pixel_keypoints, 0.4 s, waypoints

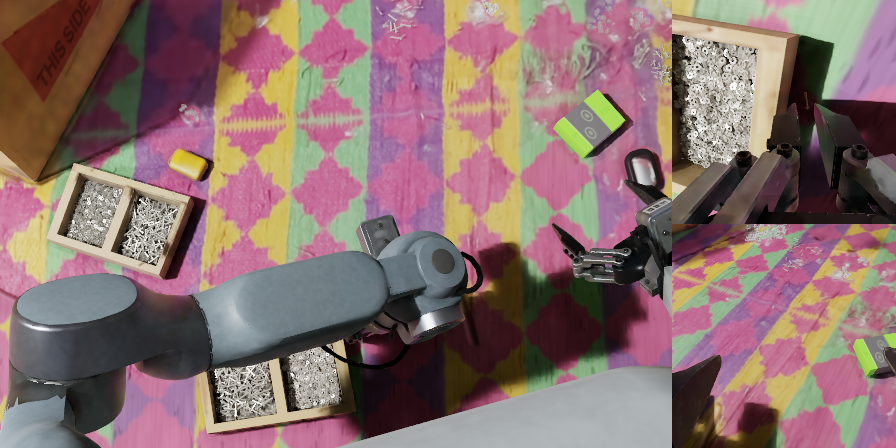R 294 -24 993, -41 -54 73, 86 -49 12, 101. L 25 150 1155, -21 33 92, 92 -26 30, 12. Camera 1183, 0 -26 -96

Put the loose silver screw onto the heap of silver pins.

L540638507528662507505673505
